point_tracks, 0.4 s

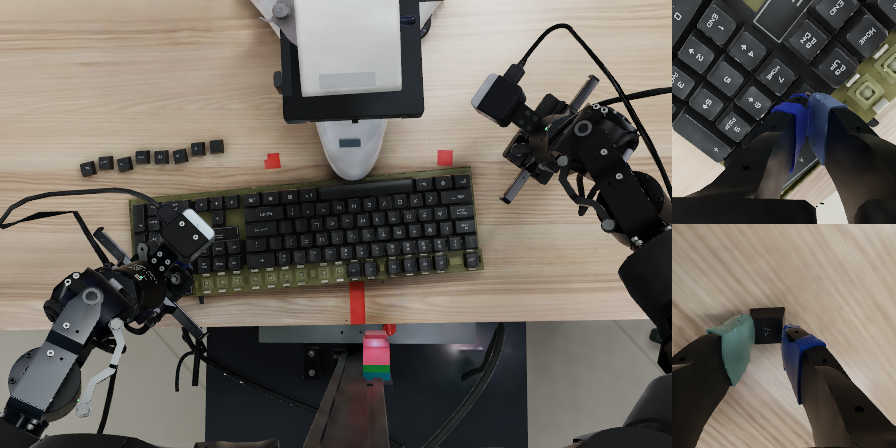R 232 -107 837, -6 -16 99, 57 -81 -10, 15. L -184 53 820, 22 -13 97, 71 70 -7, 0. Camera 853, -4 -7 -100
0: (562.1, 141.6, 0.718)
1: (515.9, 149.3, 0.838)
2: (533.0, 125.7, 0.835)
10: (132.3, 290.2, 0.704)
11: (189.1, 274.0, 0.819)
12: (177.7, 262.3, 0.821)

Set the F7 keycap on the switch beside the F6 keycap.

0: (568.7, 150.0, 0.683)
1: (520.6, 155.7, 0.802)
2: (535.7, 134.0, 0.799)
10: (132.3, 290.4, 0.704)
11: (189.1, 274.1, 0.820)
12: (177.6, 262.4, 0.821)
